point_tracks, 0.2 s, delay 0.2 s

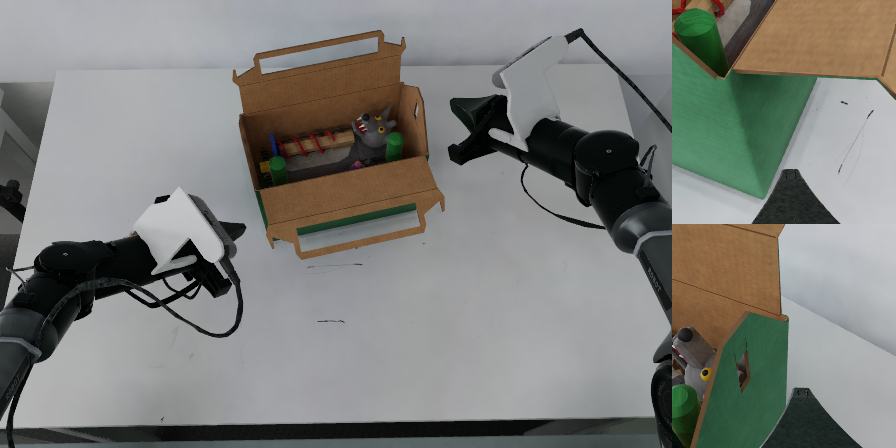R 159 -148 773, -54 -43 72, 79 -56 25, 0. L -130 11 770, 65 -21 73, 60 73 -32, 0. Camera 850, -1 -42 -91
0: (532.4, 139.7, 0.686)
1: (454.1, 113.0, 0.770)
2: (465.6, 105.0, 0.775)
10: (152.6, 256.4, 0.683)
11: (238.9, 238.5, 0.767)
12: (230.4, 227.0, 0.773)

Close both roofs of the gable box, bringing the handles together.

0: (532.3, 139.6, 0.686)
1: (454.1, 112.9, 0.770)
2: (465.5, 104.9, 0.775)
10: (185.9, 249.9, 0.680)
11: (273.8, 236.2, 0.758)
12: (265.9, 224.2, 0.765)
